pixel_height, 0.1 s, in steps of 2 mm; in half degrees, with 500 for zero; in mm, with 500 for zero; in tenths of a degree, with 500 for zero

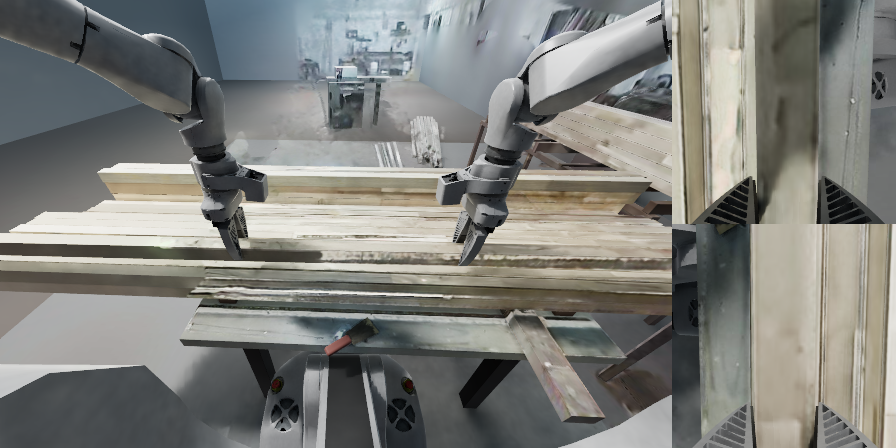R 303 413 440, 0 100 0, 4 0 100, 41. L -238 414 460, 0 100 1, -3 1 -100, 41. Base. Camera 1377, 0 59 81, 100 0 0

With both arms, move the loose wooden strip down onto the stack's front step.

R460256478500500500459 L241251477500500500459 B500500500
